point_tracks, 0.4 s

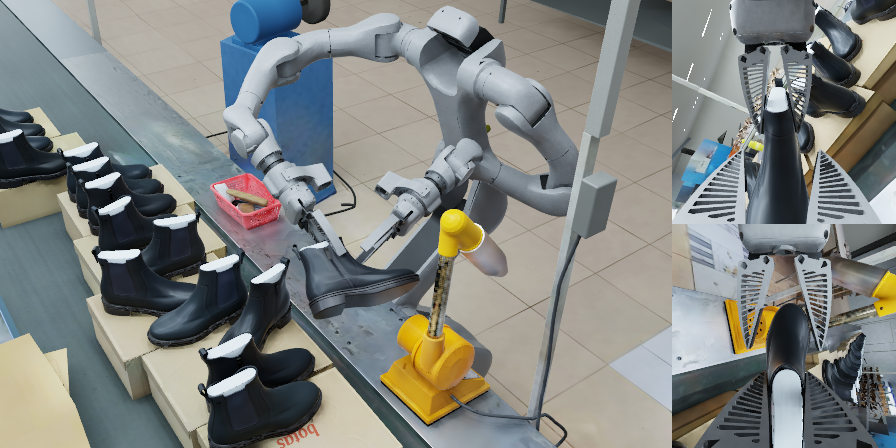R 1 65 1664, 57 79 -22, 18 -38 -91, 47. L 59 67 1678, -67 63 -40, -15 41 90, 90. Camera 1312, 0 -83 -56
0: (306.3, 210.8, 1.690)
1: (334.0, 258.6, 1.694)
2: (339.3, 248.1, 1.633)
10: (396.7, 220.3, 1.726)
11: (358.1, 262.8, 1.728)
12: (367.1, 244.4, 1.628)

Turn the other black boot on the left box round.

0: (306.3, 210.9, 1.691)
1: (335.7, 255.4, 1.675)
2: (337.6, 251.5, 1.653)
10: (375.6, 231.4, 1.701)
11: (339.1, 276.8, 1.700)
12: (348.5, 259.5, 1.601)
